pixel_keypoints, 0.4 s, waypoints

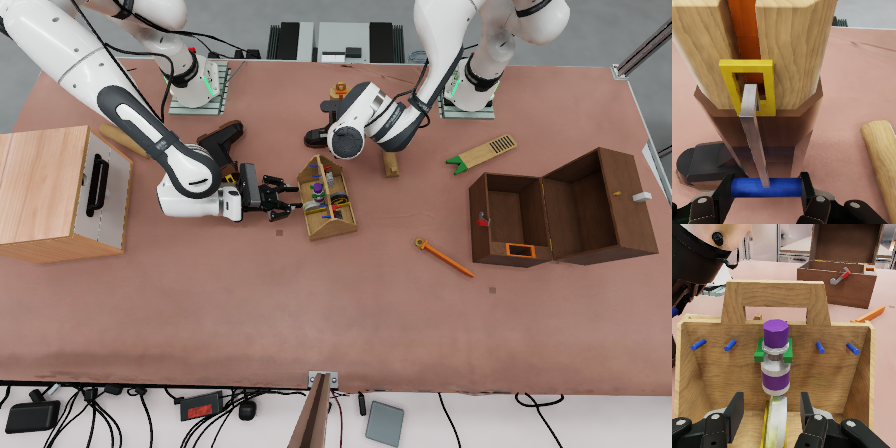R -116 -79 881, 88 -7 47, 24 92 -32, 52. L 17 -301 970, -2 -36 93, 100 -3 0, 58. Camera 936, 0 -32 -95

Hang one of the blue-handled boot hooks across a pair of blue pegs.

R412448460453426453459463446 L508378470511372474500373473
